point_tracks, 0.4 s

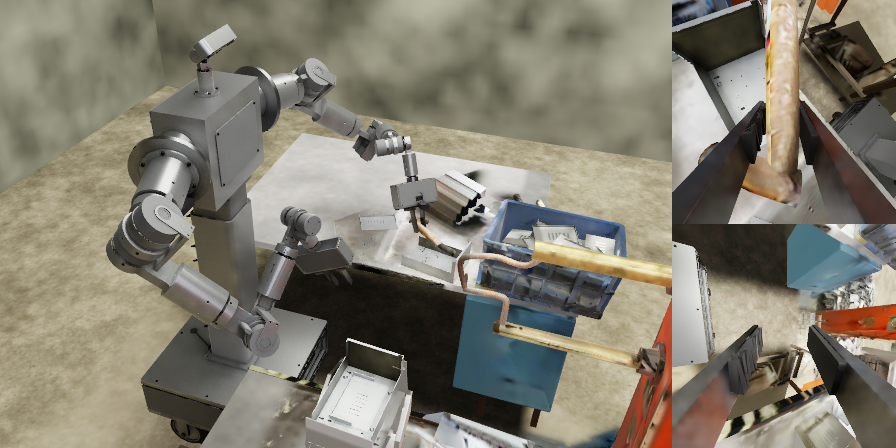R 19 174 1917, 49 65 58, 85 -19 -50, 40. L 294 14 2214, 16 98 10, -87 19 -45, 26. Camera 1404, 0 -83 -56
0: (322.7, 256.8, 1.847)
1: (334.1, 282.9, 1.932)
2: (350.9, 280.0, 1.902)
10: (414.7, 194.3, 2.202)
11: (414.4, 229.4, 2.204)
12: (425.1, 226.9, 2.225)

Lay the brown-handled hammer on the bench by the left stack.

0: (322.7, 256.8, 1.847)
1: (334.3, 282.8, 1.931)
2: (350.7, 280.1, 1.902)
10: (422.4, 167.2, 2.285)
11: (431.5, 198.8, 2.303)
12: (434.9, 196.8, 2.314)
